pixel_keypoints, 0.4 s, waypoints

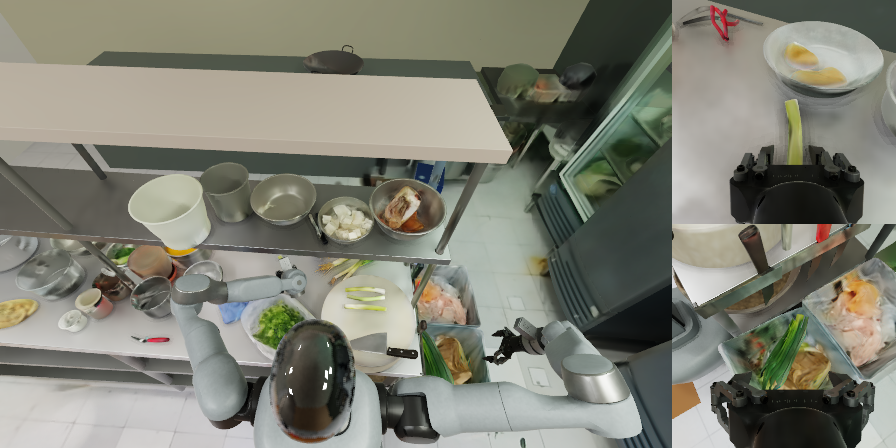R 560 455 1118, -31 42 85, 59 -62 52, 100. L -241 212 1417, -27 -2 96, 91 -34 25, 48. Camera 1249, 0 -63 -77

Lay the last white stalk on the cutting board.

R676679500644705497655661503 L452574507457563508441572506
